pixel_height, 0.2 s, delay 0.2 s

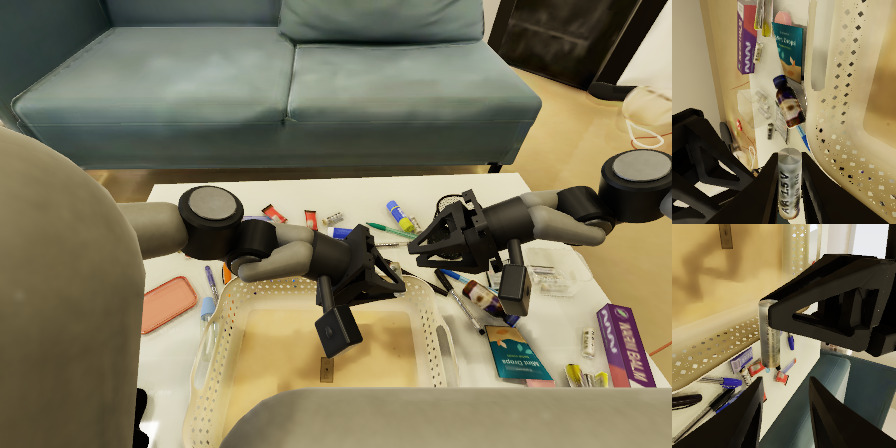R 117 351 281, -86 52 0, -52 -86 0, 29. L 80 378 244, 84 54 -1, -54 84 -2, 14. Base. Camera 521, 1 72 69, 100 -1 0

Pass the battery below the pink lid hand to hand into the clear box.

R420254169501500499501 L394285145501500500486 B500500500
